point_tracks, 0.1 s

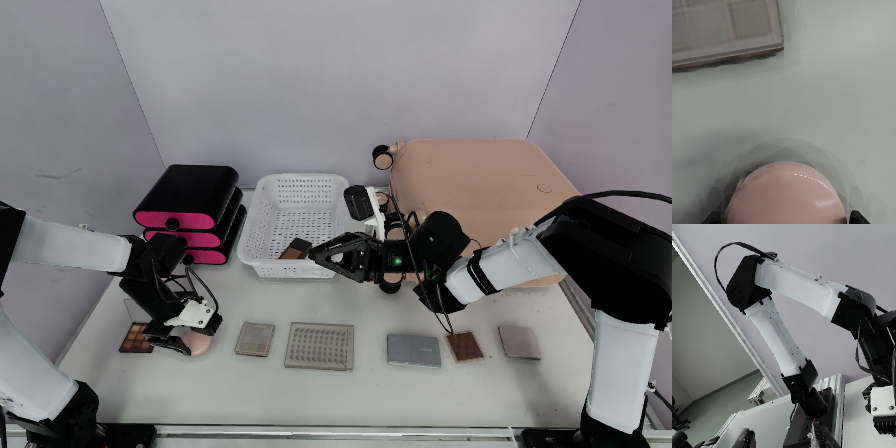R -26 50 533, -95 -3 -32, -32 -14 94, 27. L -296 238 718, 33 76 56, -27 64 -72, 58. Camera 682, 0 -75 -67
0: (388.8, 256.3, 0.572)
1: (323.8, 259.7, 0.511)
2: (315.6, 252.9, 0.555)
10: (159.1, 301.1, 0.652)
11: (183.8, 354.5, 0.691)
12: (204.6, 321.9, 0.746)

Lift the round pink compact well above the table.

0: (388.8, 256.3, 0.572)
1: (323.7, 259.6, 0.511)
2: (315.7, 252.9, 0.554)
10: (158.1, 297.3, 0.647)
11: (184.6, 348.5, 0.690)
12: (202.3, 321.0, 0.737)
